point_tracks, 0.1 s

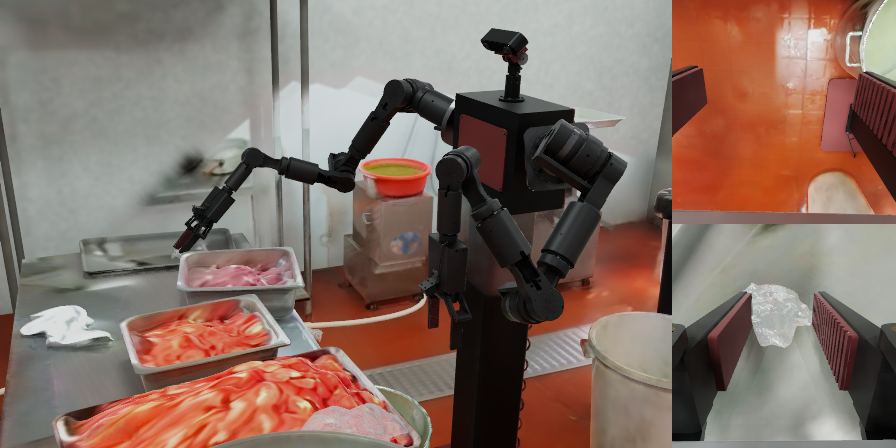R -476 73 2179, -61 78 -10, -51 -29 81, 40. L 223 237 1464, 1 94 33, -34 -31 89, 86. Camera 845, 0 -94 -34
0: (206.0, 217.3, 2.191)
1: (184.7, 251.0, 2.154)
2: (178.2, 244.8, 2.203)
10: (446.1, 285.4, 1.424)
11: (432.1, 327.3, 1.511)
12: (456.3, 350.4, 1.417)

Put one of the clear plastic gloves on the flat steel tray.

0: (205.3, 216.7, 2.183)
1: (182.9, 249.5, 2.154)
2: (178.4, 245.2, 2.187)
